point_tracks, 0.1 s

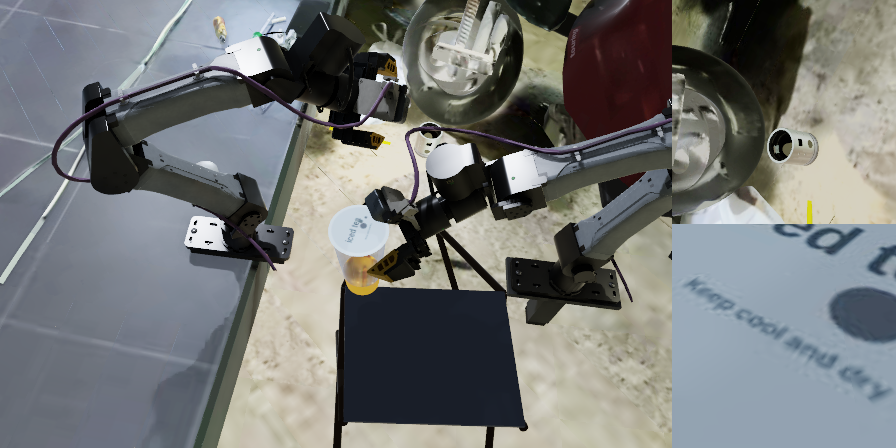R 46 39 883, -87 46 19, -31 -80 51, 68. L 80 -194 946, 72 6 69, -20 97 12, 93. Camera 1116, 5 -55 -84
0: (436.2, 213.0, 0.861)
1: (375.8, 273.6, 0.861)
2: (356.1, 226.0, 0.906)
10: (331.4, 89.9, 0.863)
11: (377.5, 140.0, 0.953)
12: (391.7, 71.3, 0.939)

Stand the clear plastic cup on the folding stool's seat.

0: (448.4, 219.4, 0.838)
1: (398.3, 289.5, 0.821)
2: (367.4, 249.3, 0.855)
10: (333.1, 99.3, 0.858)
11: (383.1, 146.1, 0.945)
12: (401.2, 77.0, 0.918)
